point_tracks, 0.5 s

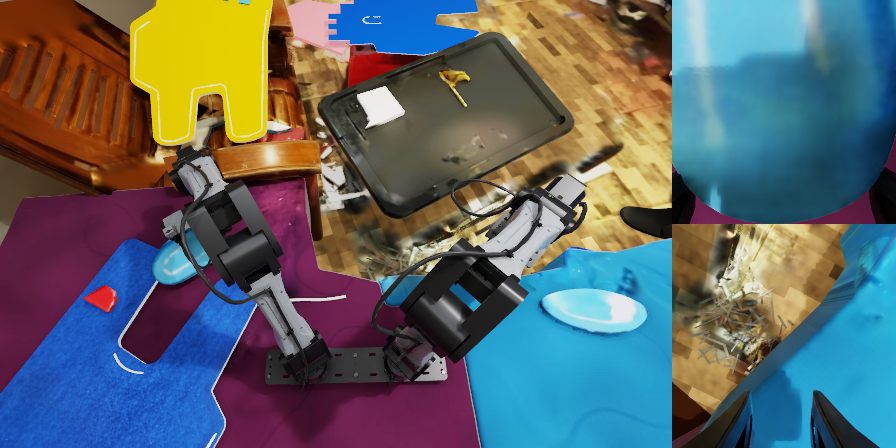R 371 53 778, 20 28 94, 71 62 -33, 34. L -305 33 873, -24 60 76, -54 -73 41, 95. Camera 838, -2 -48 -88
0: (522.7, 234.5, 0.665)
1: (496.1, 240.4, 0.787)
2: (517.7, 256.3, 0.769)
10: (209.2, 205.9, 0.781)
11: (201.7, 220.1, 0.897)
12: (220.4, 255.6, 0.849)

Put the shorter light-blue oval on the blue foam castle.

0: (539.0, 237.4, 0.655)
1: (515.3, 242.0, 0.776)
2: (536.1, 259.9, 0.755)
10: (200.3, 208.0, 0.786)
11: (190.0, 231.4, 0.887)
12: (216.5, 256.3, 0.852)
